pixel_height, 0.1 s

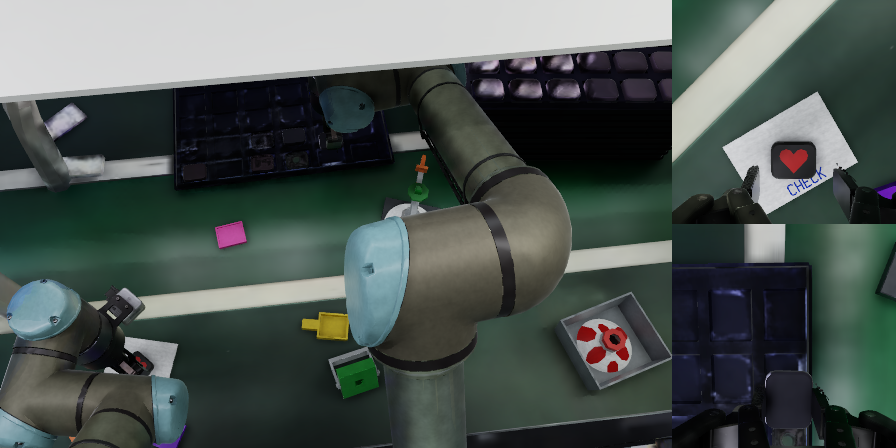R -10 936 645, 0 100 0, 11 0 -99, 39. L -360 962 200, 1 100 1, 79 0 -61, 63. Camera 1024, 0 90 43, 100 0 0

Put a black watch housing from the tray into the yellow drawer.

R330142090500500500493 L127361062
